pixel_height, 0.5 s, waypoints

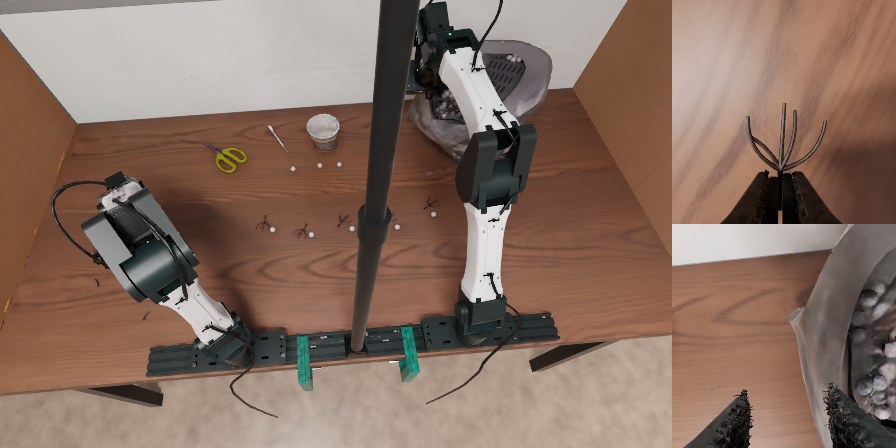R 189 635 760, 0 82 58, 100 -1 2, 33. L -454 809 375, -32 94 -15, -47 -2 88, 1. Camera 879, -2 86 51, 100 2 0

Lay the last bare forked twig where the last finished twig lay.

R373104210504490501499 L171251063496579498499
